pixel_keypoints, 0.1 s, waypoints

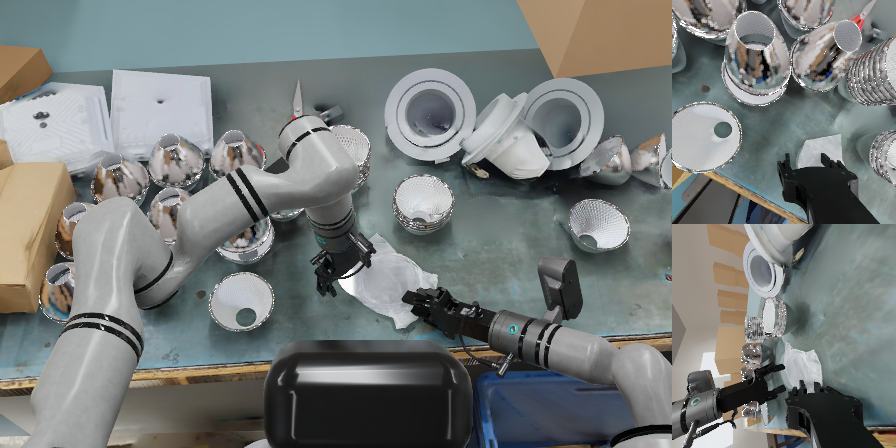R 115 116 945, -73 -17 66, 37 71 60, 20. L 17 73 959, 13 45 88, 76 -62 21, 63. Camera 879, 0 -55 -84

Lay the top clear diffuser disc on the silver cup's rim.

R651653500575608502583631499 L502524506534549505489605504
